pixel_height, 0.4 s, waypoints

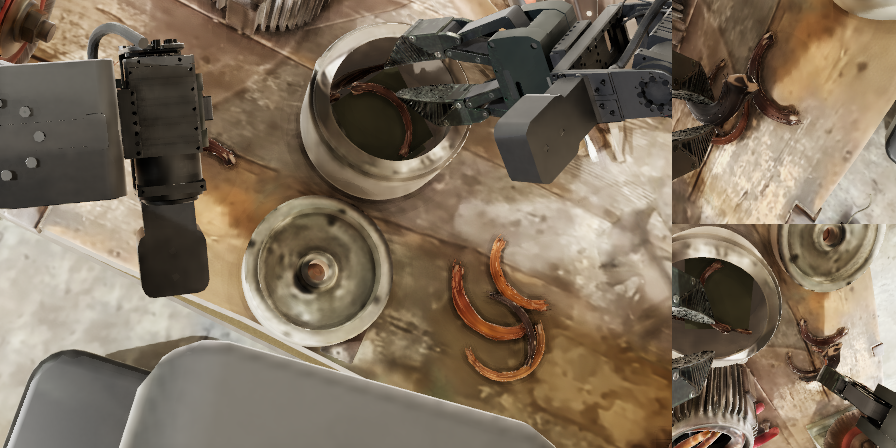R 183 719 273, -58 79 18, -50 -53 69, 27. L -41 785 253, -10 94 33, -99 -5 -16, 20. Camera 840, 17 97 19, 99 -17 0

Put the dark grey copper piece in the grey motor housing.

R482178119498451472501 L224084115508549519480
